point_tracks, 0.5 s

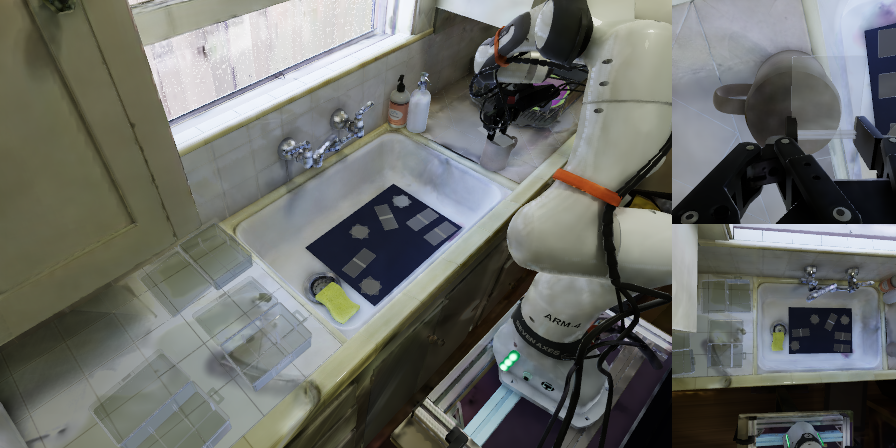R 483 -270 1286, 2 68 74, -86 38 -34, 46. Camera 868, 0 -69 -73
0: (507.9, 98.5, 1.198)
1: (504.7, 130.8, 1.297)
2: (488.6, 137.7, 1.275)

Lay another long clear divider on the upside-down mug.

0: (509.5, 97.4, 1.192)
1: (500.7, 132.6, 1.283)
2: (494.2, 135.0, 1.274)
